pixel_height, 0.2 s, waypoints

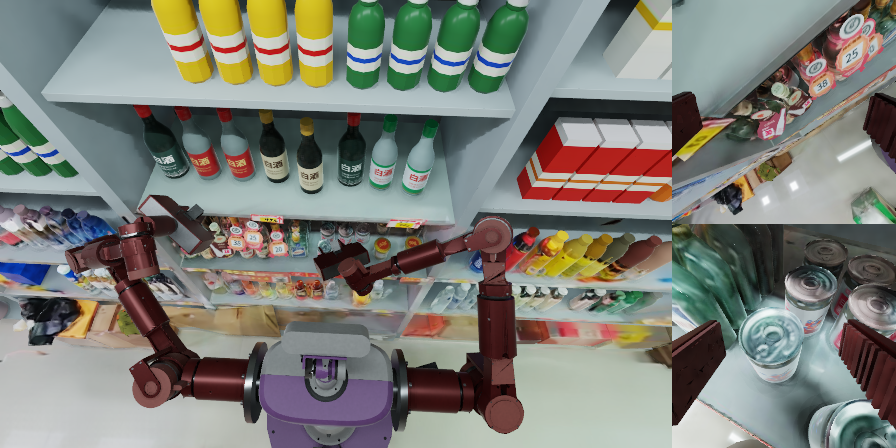R -14 1083 582, -32 59 74, 92 0 40, 65. L -371 813 512, 2 82 57, 75 37 -56, 92. Camera 1194, 0 85 53, 100 -1 0

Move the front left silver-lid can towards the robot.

R327246101500499500501 L198221383500500500500
